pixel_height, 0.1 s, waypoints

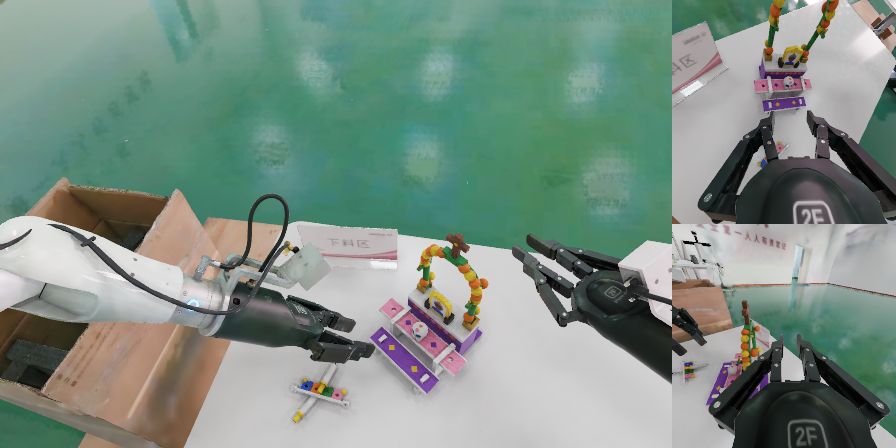R 214 483 334, -51 17 84, 84 -9 53, 23. L -34 580 258, 68 72 12, 48 -32 -82, 55. Camera 719, -9 76 64, 99 12 0

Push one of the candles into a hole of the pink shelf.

R528248236500500500501 L340350109486486538501
